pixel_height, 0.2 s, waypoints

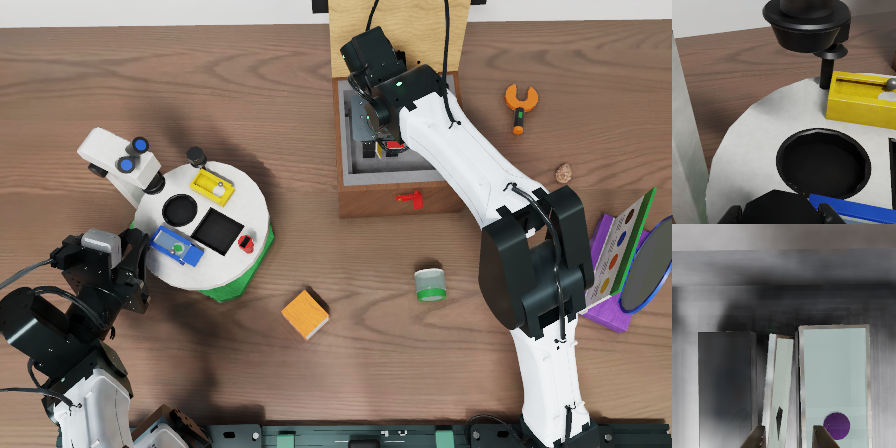R 58 799 468, 0 90 43, 100 -1 3, 15. L -296 750 257, 26 26 93, 96 0 -27, 25. Camera 914, -2 94 35, 100 2 0

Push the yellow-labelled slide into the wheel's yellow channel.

R378115105492498500494 L135240164500500500496
